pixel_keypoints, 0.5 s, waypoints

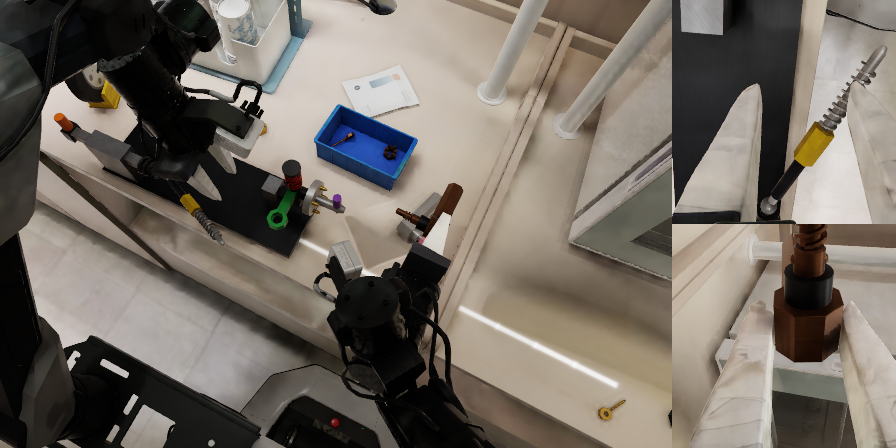R 128 8 567, 44 -70 56, 13 -57 -81, 28. L -152 -61 600, 27 53 81, -33 84 -43, 41. Camera 695, 0 -39 -92

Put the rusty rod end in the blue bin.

R570610505603506484608492523 L405337425463455436454393450
